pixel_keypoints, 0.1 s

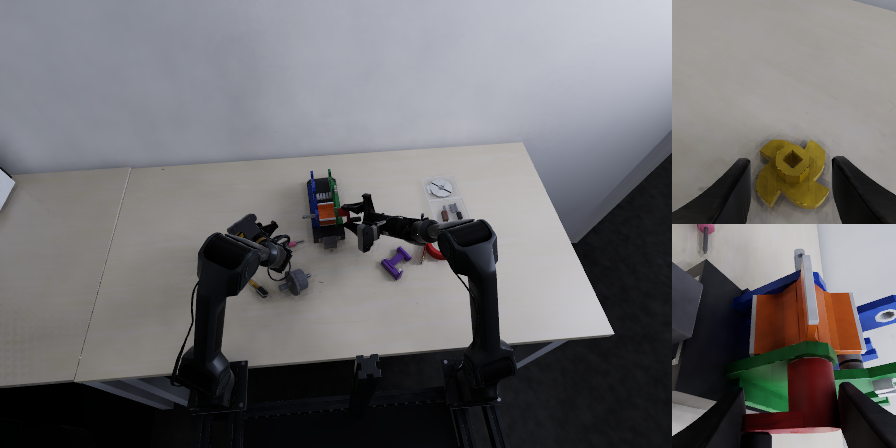R 33 -22 1122, -82 -20 54, -9 -88 -47, 51. L -276 27 1122, -59 -26 76, 73 -58 37, 46. Camera 1005, -1 -54 -84

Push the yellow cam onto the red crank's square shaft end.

R547501500512495492511482509 L423531509416502510396524507
